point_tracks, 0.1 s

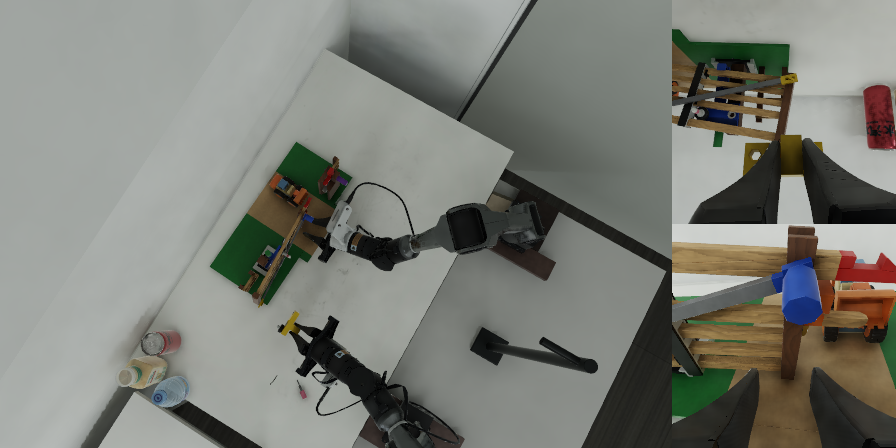R -62 14 1418, -84 -29 46, 44 -86 27, 34. L -88 245 1253, -68 -36 64, -54 83 -10, 14. Camera 1440, 0 -17 -99
0: (351.5, 243.2, 1.363)
1: (307.5, 238.1, 1.411)
2: (316.9, 220.4, 1.426)
10: (332.6, 357.8, 1.176)
11: (293.5, 336.9, 1.252)
12: (301.6, 324.3, 1.255)

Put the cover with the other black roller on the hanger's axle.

0: (351.5, 243.3, 1.363)
1: (307.5, 238.2, 1.411)
2: (316.9, 220.5, 1.426)
10: (333.4, 359.1, 1.174)
11: (294.8, 335.8, 1.248)
12: (299.7, 328.4, 1.250)
